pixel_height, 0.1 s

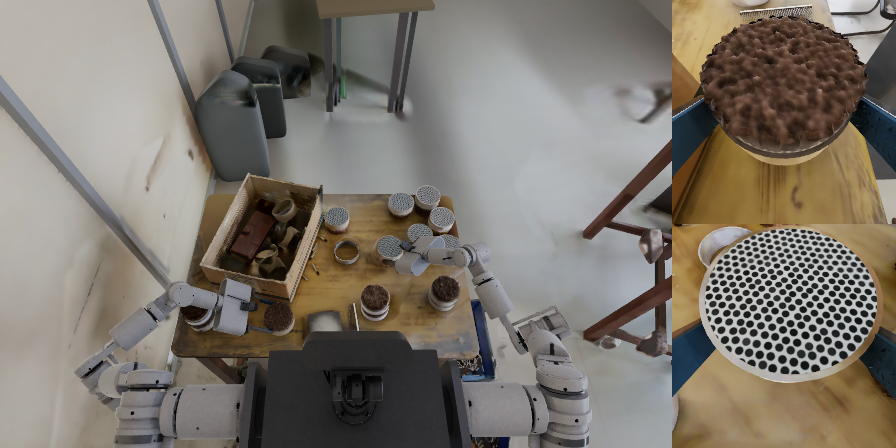R 203 1258 699, -48 74 46, 68 0 73, 86. L -222 1262 465, 77 64 -1, -1 0 -100, 88. Camera 1362, -1 84 55, 100 1 0

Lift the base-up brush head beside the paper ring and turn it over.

R396253109500500501496 L272317105500504500496
